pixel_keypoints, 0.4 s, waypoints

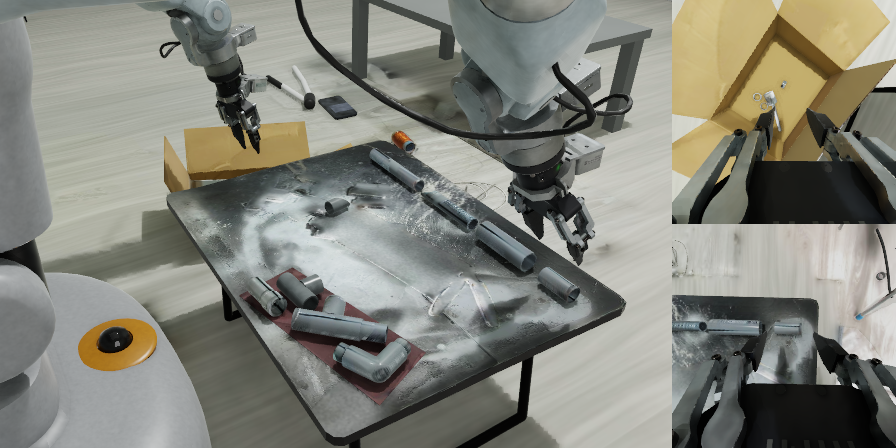R 288 29 839, 39 62 68, 50 47 -72, 63. L -183 -165 1389, 19 74 65, 73 33 -59, 42. Camera 823, 0 -84 -54

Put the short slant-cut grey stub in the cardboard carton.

R705442500697509502747559498 L424241395437342387427320403
